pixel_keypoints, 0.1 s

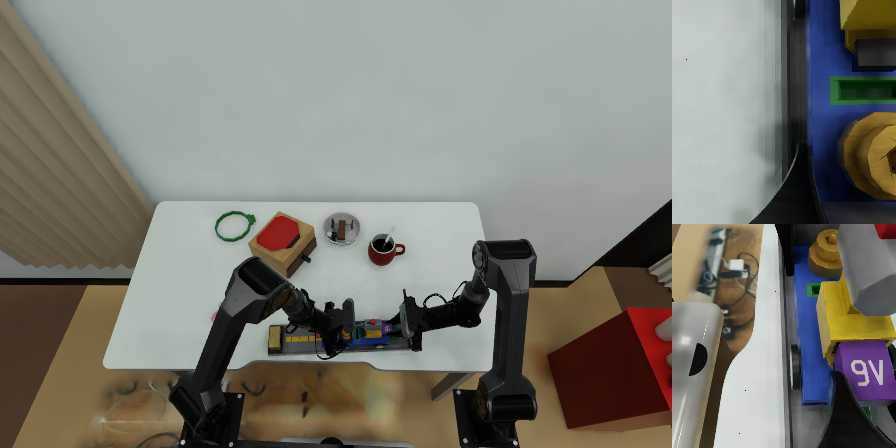R 155 292 1010, -75 37 54, -1 -83 55, 25. L 22 318 1037, 51 48 72, 3 82 -57, 60. Camera 1065, -1 -57 -82

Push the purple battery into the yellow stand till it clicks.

R589641498552662504551651490 L487645498511673509511652486
